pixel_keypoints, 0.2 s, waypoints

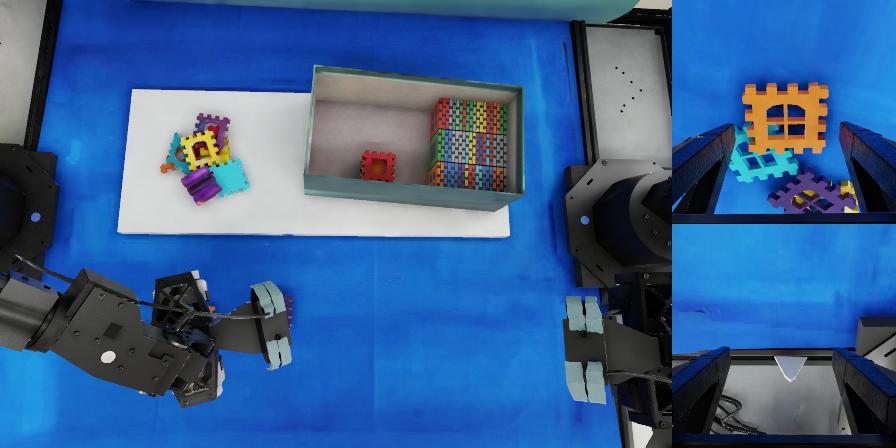R 324 141 531, -4 19 98, 2 -98 19, 58. L -186 140 604, -13 8 99, 21 98 -5, 58. Camera 655, 6 -19 -98

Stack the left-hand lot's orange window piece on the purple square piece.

R848688500771723501765629499 L347674520371694515360607516
